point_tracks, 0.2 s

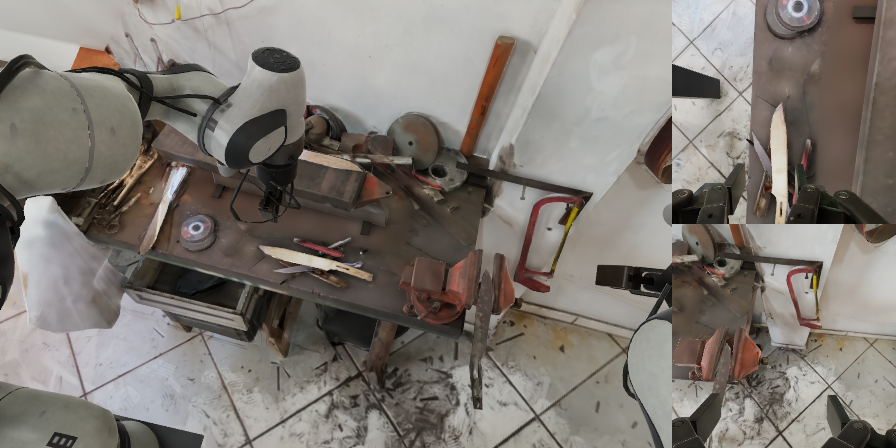R 413 81 619, 9 9 99, 98 15 -11, 88. L -120 -32 911, -11 55 83, 22 -80 56, 45. Camera 957, 0 -54 -84
0: (698.2, 287.9, 0.500)
1: (595.9, 276.7, 0.624)
2: (678.5, 289.9, 0.613)
10: (276.5, 169.8, 0.811)
11: (281.3, 195.9, 0.929)
12: (271.9, 221.1, 0.893)

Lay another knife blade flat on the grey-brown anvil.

10: (276.3, 182.7, 0.834)
11: (281.6, 206.8, 0.952)
12: (272.5, 231.9, 0.915)
